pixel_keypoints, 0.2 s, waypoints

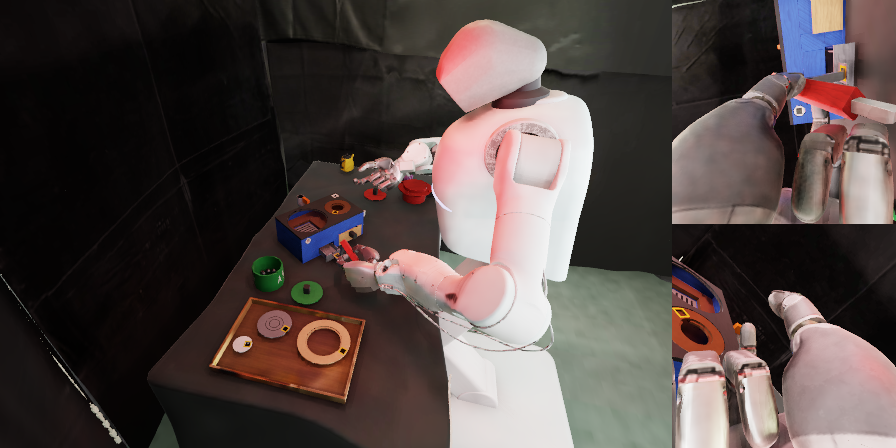R 75 -161 1250, -83 11 -55, 28 -76 -58, 30, tips -45 -76 198, -43 -113 198, -24 -78 95, -3 -79 90, 15 -86 80. L 43 83 1108, -16 -38 91, -73 67 16, 13, tips -43 83 192, -44 107 193, -26 77 97, -6 78 92, 12 85 81. Camera 784, 0 -82 -58

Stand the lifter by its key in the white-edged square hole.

R550425500520439502525416498t500499500i500500500r500500500 L521571505510544503516537505t500499500i500499500r500500500
